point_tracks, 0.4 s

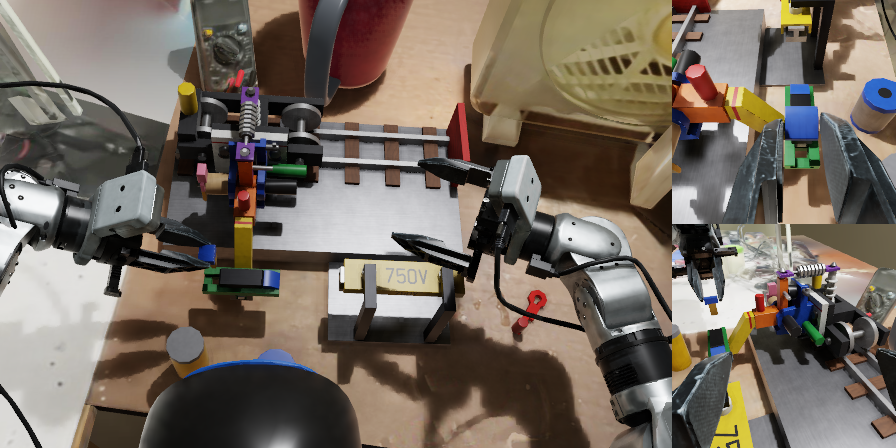R 78 -23 652, -94 -30 18, 35 -82 46, 81. L -134 29 647, 85 24 46, -1 89 -45, 17. Camera 716, 9 -46 -88
0: (535.6, 237.7, 0.630)
1: (399.3, 243.4, 0.629)
2: (429.7, 161.1, 0.675)
10: (71.4, 223.6, 0.591)
11: (196.8, 271.0, 0.638)
12: (200.8, 236.2, 0.655)

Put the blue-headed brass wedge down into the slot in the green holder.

0: (535.6, 237.6, 0.631)
1: (399.3, 243.7, 0.629)
2: (429.7, 160.7, 0.675)
10: (75.4, 228.9, 0.597)
11: (199.4, 269.4, 0.648)
12: (201.7, 250.9, 0.657)
